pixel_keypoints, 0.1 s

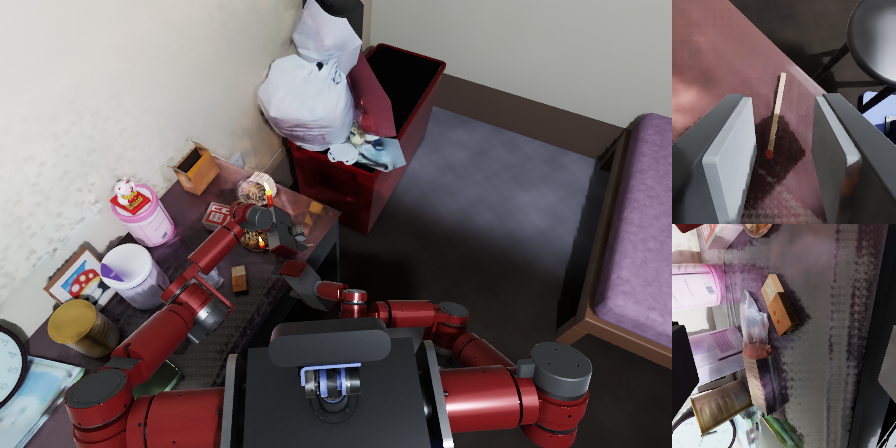R -139 161 1151, -66 -1 75, 53 70 47, 78. L -112 61 1339, 55 35 76, 23 82 -53, 25. Camera 1182, -2 -55 -84

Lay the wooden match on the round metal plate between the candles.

R477594500441571502460601498 L441510502467536503465521500
